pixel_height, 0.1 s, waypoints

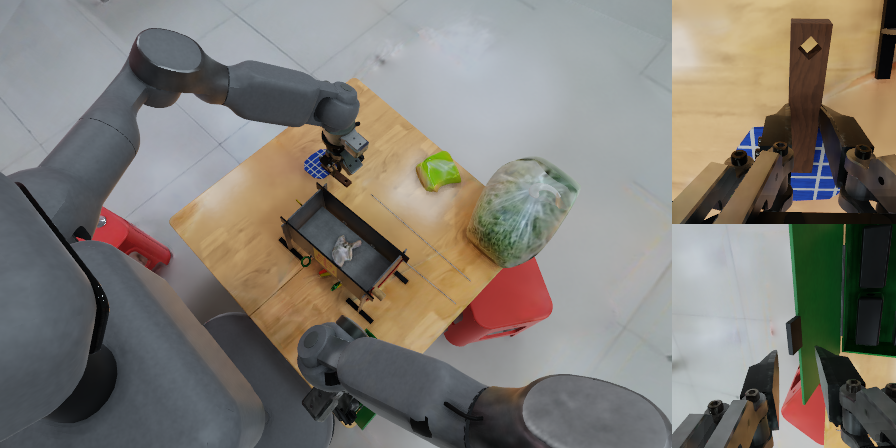R 101 901 -3, 37 91 -17, -67 39 64, 27. L 1 1017 573, 0 100 1, -74 1 -68, 19. Camera 1111, 0 93 38, 100 0 0

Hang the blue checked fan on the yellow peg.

R387382215502502502509 L327169160480500480481
